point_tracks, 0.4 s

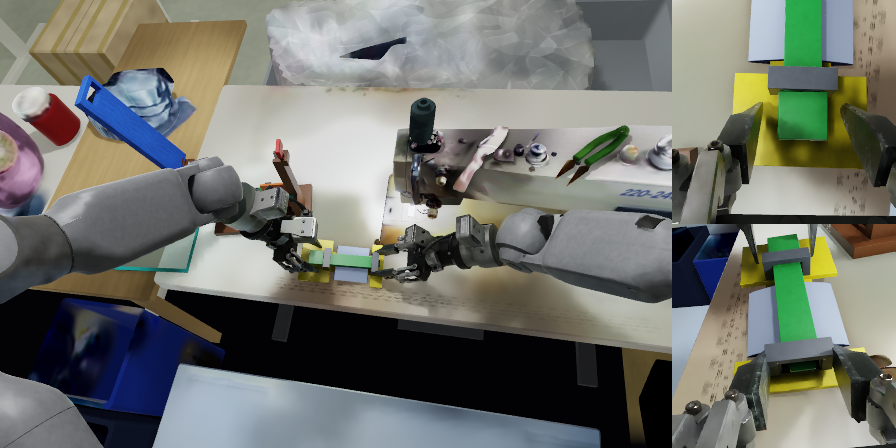R 80 80 910, -79 18 58, 11 -90 43, 42. L -39 69 914, 53 41 74, -9 90 -43, 53. Camera 870, -16 -44 -88
0: (429.6, 255.2, 0.840)
1: (374.3, 278.2, 0.897)
2: (376.5, 249.6, 0.924)
10: (279.7, 235.0, 0.825)
11: (314.6, 275.0, 0.899)
12: (318.5, 241.6, 0.930)

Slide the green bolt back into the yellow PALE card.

0: (429.6, 255.2, 0.840)
1: (375.1, 268.3, 0.906)
2: (375.8, 259.1, 0.915)
10: (275.6, 232.9, 0.817)
11: (310.8, 275.3, 0.889)
12: (315.4, 238.2, 0.923)
